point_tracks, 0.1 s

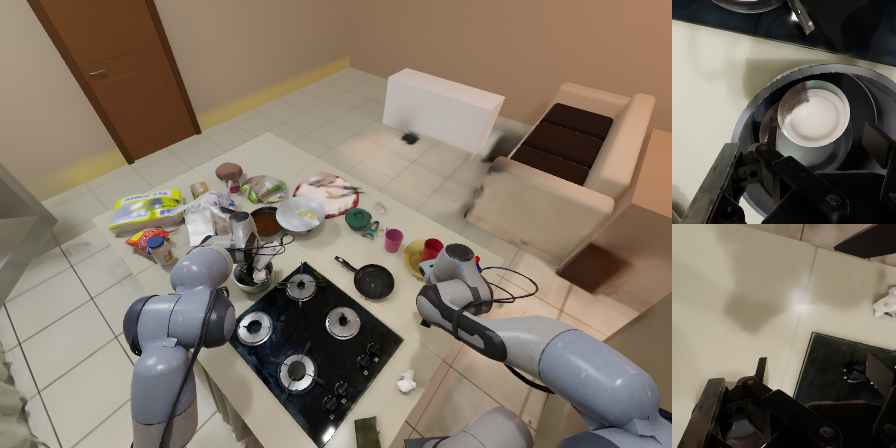R 309 302 993, 0 68 74, -45 66 -61, 88. L -334 207 1261, 0 68 73, -50 63 -59, 78. Camera 1139, 0 -68 -73
0: (436.4, 295.7, 0.904)
1: (431.3, 300.4, 1.025)
2: (423.0, 327.2, 0.960)
10: (252.5, 255.4, 1.173)
11: (250.6, 280.7, 1.232)
12: (265.6, 264.1, 1.290)

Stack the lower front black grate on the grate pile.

0: (436.4, 295.7, 0.904)
1: (431.3, 300.4, 1.025)
2: (423.1, 327.2, 0.960)
10: (246.9, 248.6, 1.132)
11: (245.1, 274.4, 1.194)
12: (260.8, 258.5, 1.248)
